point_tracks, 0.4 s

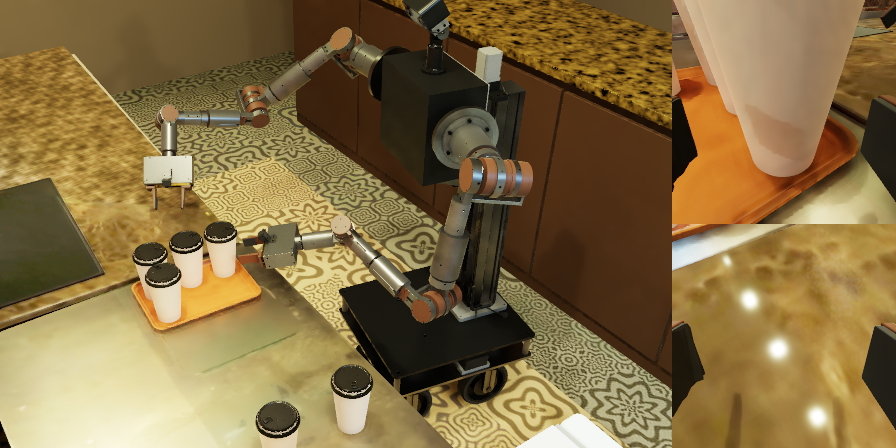R -499 -57 2286, 4 98 -18, -100 3 -5, 72. L -250 73 2123, -98 14 13, 3 -56 83, 71. Base. Camera 1338, 0 -83 -56
0: (169.1, 165.9, 2.308)
1: (184.5, 204.4, 2.289)
2: (153.5, 205.3, 2.284)
10: (288.0, 244.3, 2.107)
11: (248.1, 240.7, 2.161)
12: (243.8, 260.2, 2.085)
base: (0.000, 0.000, 0.000)

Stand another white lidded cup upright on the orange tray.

0: (169.1, 165.9, 2.307)
1: (184.5, 204.4, 2.289)
2: (153.5, 205.3, 2.284)
10: (292.7, 239.3, 2.097)
11: (252.5, 235.8, 2.151)
12: (248.3, 255.3, 2.076)
